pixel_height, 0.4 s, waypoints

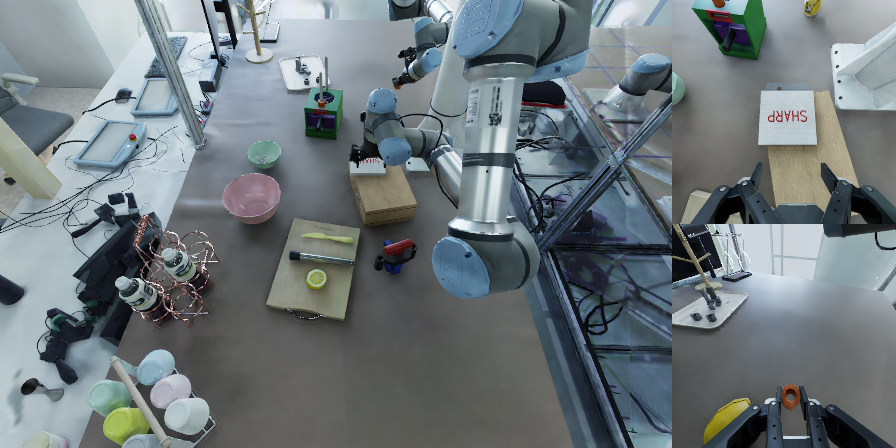R 299 917 1478, -25 73 64, 92 -2 38, 29. L 125 836 852, 0 97 22, 100 0 1, 88. Camera 1000, 1 81 59, 100 -1 0

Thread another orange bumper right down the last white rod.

R385066203488476486471
